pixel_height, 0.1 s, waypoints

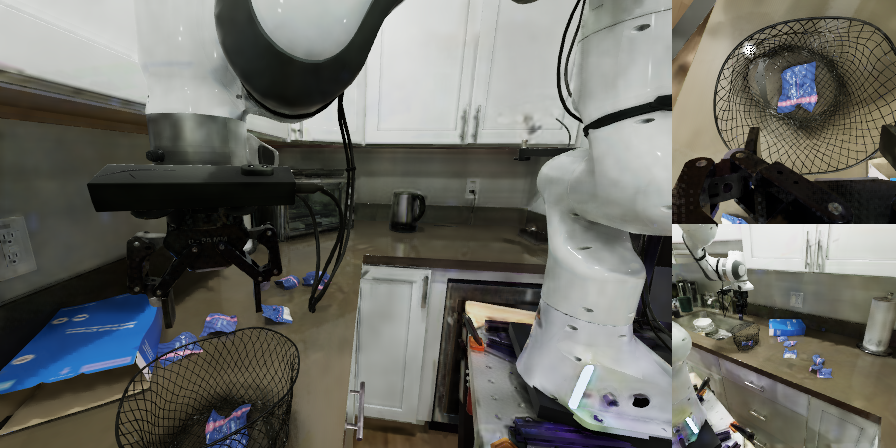R -137 179 283, 0 100 0, -94 0 -35, 88. Camera 365, 0 23 97, 100 -1 0

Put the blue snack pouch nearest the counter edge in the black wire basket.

R215315188500500500501
